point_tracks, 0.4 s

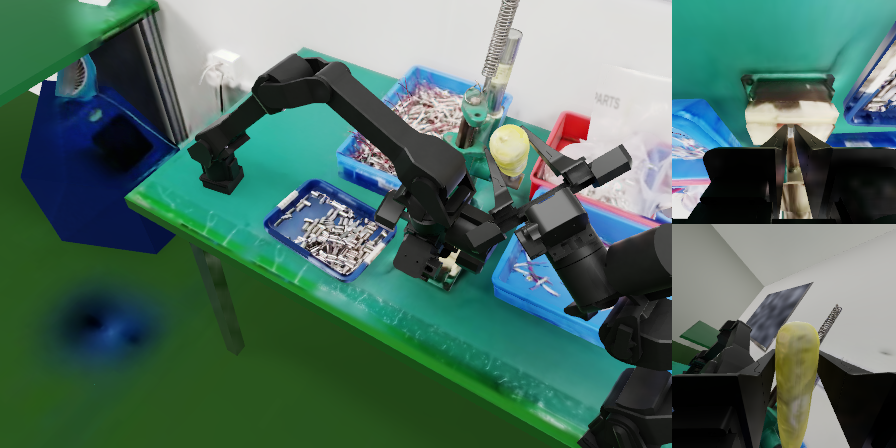R 196 -88 591, -49 -86 15, 81 -51 -30, 39. L 170 31 883, 23 30 92, -83 -44 35, 5. Camera 752, 0 -65 -76
0: (566.1, 237.6, 0.573)
1: (484.8, 160.9, 0.600)
2: (531.2, 132.5, 0.582)
10: (431.5, 220.3, 0.772)
11: (429.2, 238.7, 0.887)
12: (442.4, 245.3, 0.878)

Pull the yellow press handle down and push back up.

0: (577.8, 212.5, 0.564)
1: (496.6, 135.6, 0.596)
2: (539.5, 110.3, 0.587)
10: (431.4, 220.2, 0.772)
11: (430.5, 239.3, 0.886)
12: (441.0, 244.6, 0.879)
